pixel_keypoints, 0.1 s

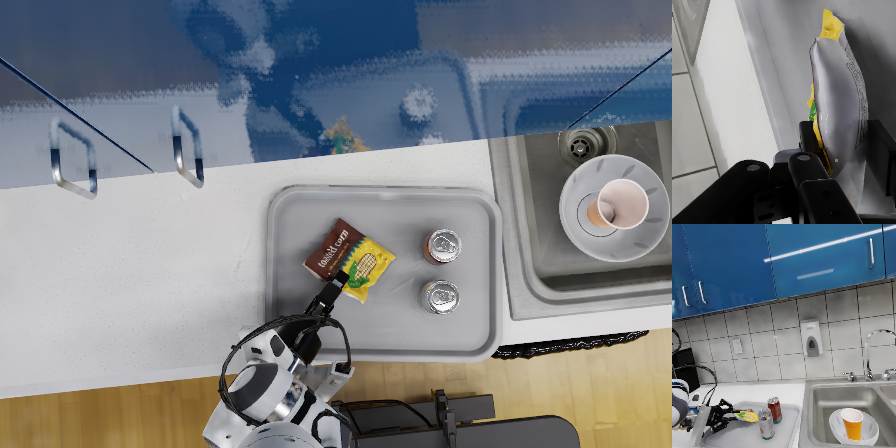R 5 99 1307, 51 -67 54, -26 48 84, 30. Camera 1372, 0 -10 -99

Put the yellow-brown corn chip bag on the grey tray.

R467665501507576500498596503
